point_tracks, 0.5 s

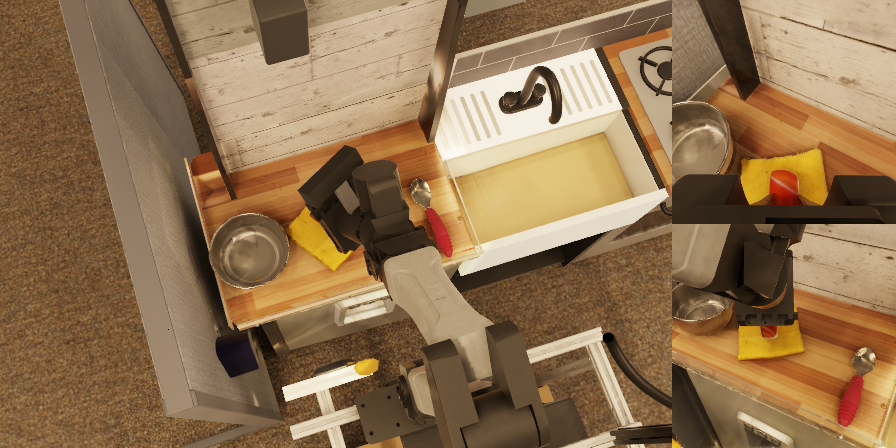R -8 -4 1101, -56 -27 78, 69 -68 26, 21. Camera 1088, 0 -30 -95
0: (378.9, 244.5, 1.008)
1: (321.6, 230.4, 1.096)
2: (340.0, 212.2, 1.107)

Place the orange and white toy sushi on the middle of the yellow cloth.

0: (378.9, 244.0, 1.008)
1: (314.3, 236.9, 1.092)
2: (347.0, 204.5, 1.110)
